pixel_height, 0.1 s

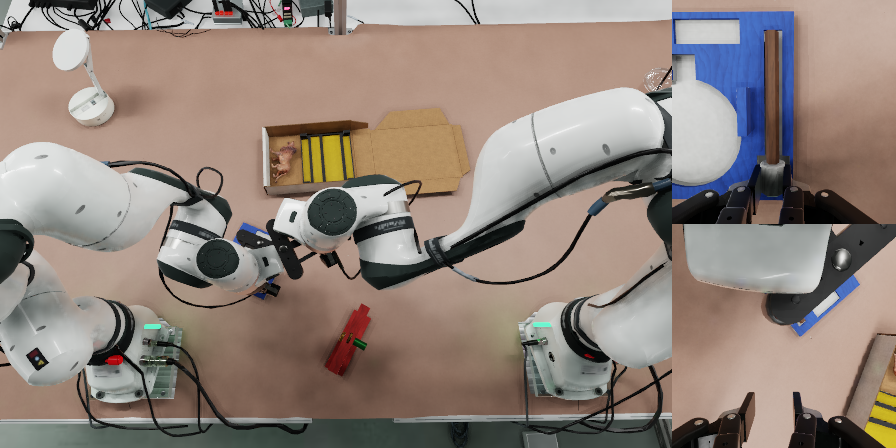R -57 868 278, -15 97 18, -44 -23 87, 36. L -207 1011 201, 2 100 5, 92 0 -40, 21. Camera 1037, -1 94 34, 100 1 0

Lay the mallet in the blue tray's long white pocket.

R332252181498520493501 L261287023500500500479
